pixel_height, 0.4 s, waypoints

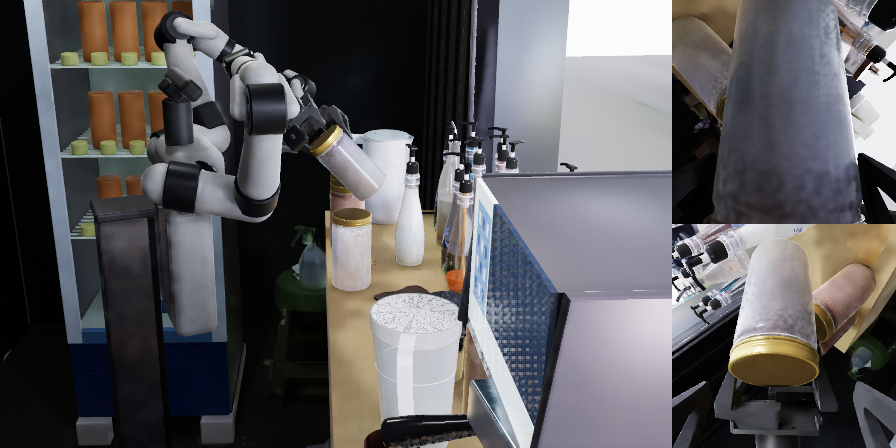R -64 428 1758, 60 60 53, -71 71 -1, 89. L -2 482 1841, 55 53 -65, 72 -69 5, 87. Camera 767, 0 34 94, 100 0 0

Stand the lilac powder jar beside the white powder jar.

R307135338500500500501 L333152279500506499473
